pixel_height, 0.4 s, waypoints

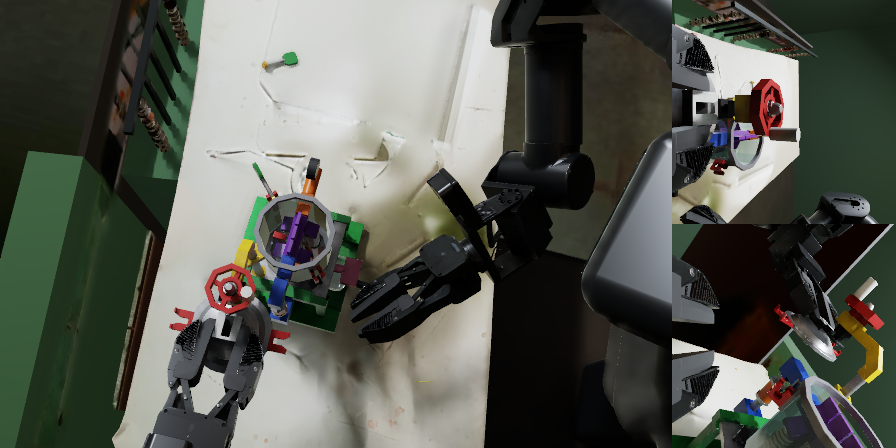R 35 941 154, -85 18 -49, -24 70 67, 25. L -134 869 131, 20 27 94, 98 0 -21, 31. Camera 1105, 0 96 30, 100 0 0

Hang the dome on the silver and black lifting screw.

R363322164500500500501 L227327238502501499485
